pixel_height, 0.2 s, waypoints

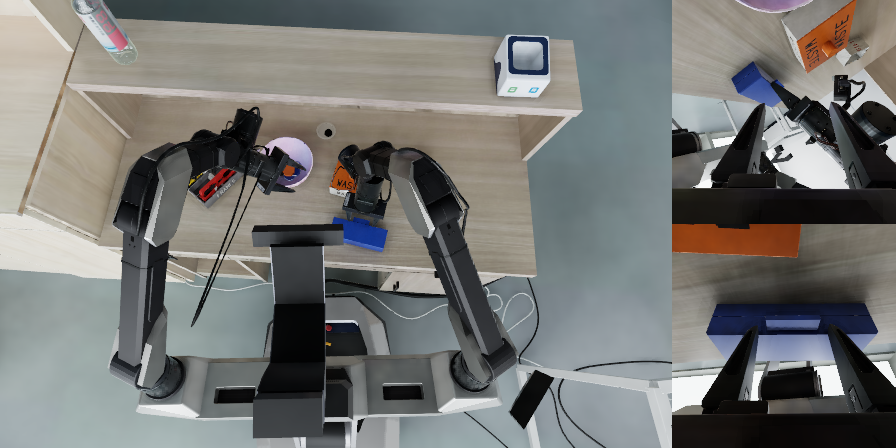R 60 953 312, -6 97 -23, 97 0 -25, 59. L -109 843 382, 66 75 5, 49 -48 73, 54. Camera 1002, -1 95 30, 100 1 0

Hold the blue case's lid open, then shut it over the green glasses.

R362218059500500500501 L296180157509507499500
